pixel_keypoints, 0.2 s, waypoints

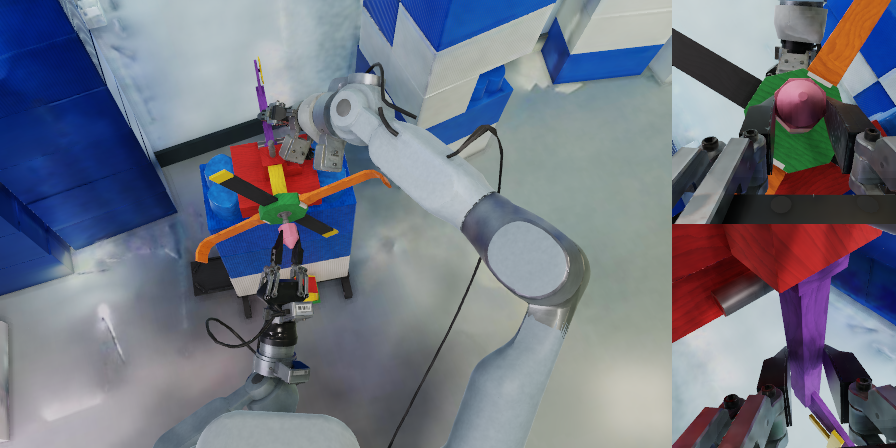R -135 -204 1144, -60 -13 79, -79 -8 -61, 22. L -82 23 1049, 11 -99 -11, 84 4 54, 30. Camera 1570, 2 -40 -92

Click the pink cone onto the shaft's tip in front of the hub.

R465341500437344498423339502 L447610506462512502443511508
